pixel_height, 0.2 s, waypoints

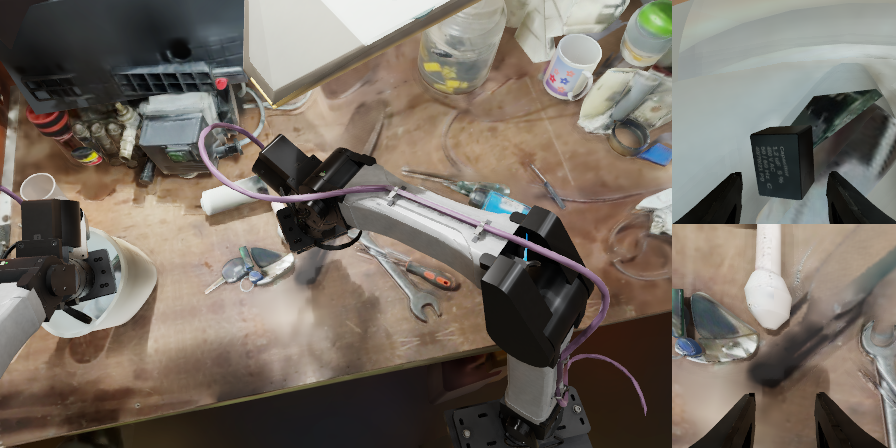R -41 736 353, -15 96 24, 90 3 43, 31. L -392 753 280, -26 90 35, 94 14 32, 43. Camera 857, 0 90 45, 100 0 0

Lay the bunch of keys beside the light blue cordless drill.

R287235128502504497501 L076273152501501499501
